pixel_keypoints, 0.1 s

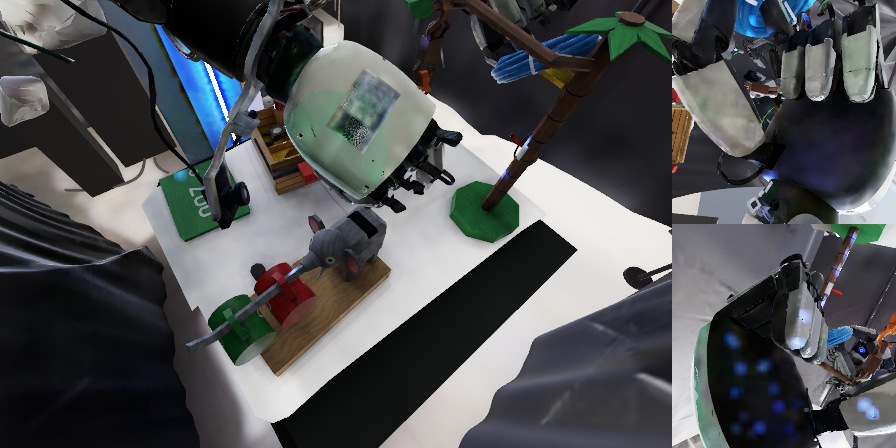R 51 -79 325, 43 -9 90, -70 -66 27, 87, tips 9 127 78, 13 13 84, 15 73 13, 34 72 4, 50 73 -9. L 213 -187 346, -10 95 28, -23 25 -94, 23, tips 36 -100 66, 34 -49 68, 19 -73 9, 32 -72 -5, 47 -70 -19. Camera 402, 2 -52 -85

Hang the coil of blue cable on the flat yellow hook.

R499358500588438498510345502t500499500i500501500 L714109522687261554681268491t500500500i500501500
